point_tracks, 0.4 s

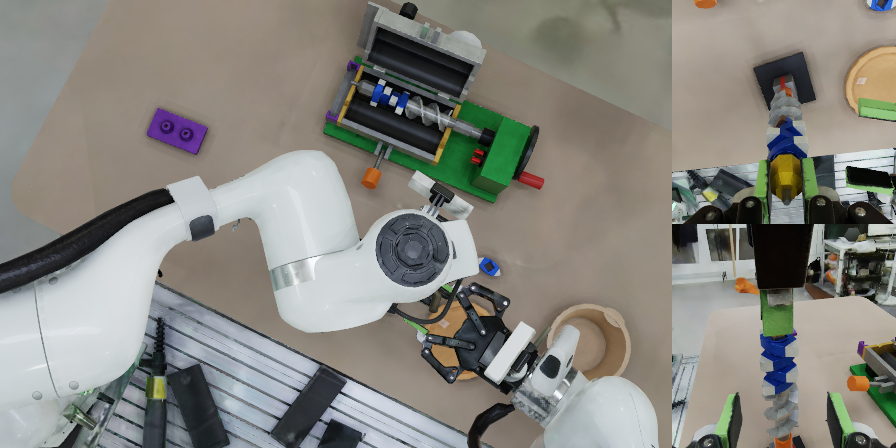R 121 108 1114, -79 -57 24, 60 -80 10, 60. L 67 68 1076, -1 12 99, 85 52 -6, 23. Camera 1325, 0 -11 -99
0: (496.4, 354.6, 1.086)
1: (406.6, 325.5, 1.110)
2: (440.7, 278.9, 1.118)
10: (393.4, 268.7, 0.956)
11: (400.3, 283.1, 1.074)
12: (372.9, 266.2, 1.077)

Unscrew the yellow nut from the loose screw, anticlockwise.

0: (496.4, 354.8, 1.086)
1: (406.6, 325.7, 1.110)
2: (440.7, 279.1, 1.118)
10: (393.1, 269.4, 0.955)
11: (394.0, 274.1, 1.075)
12: (379.1, 275.5, 1.074)
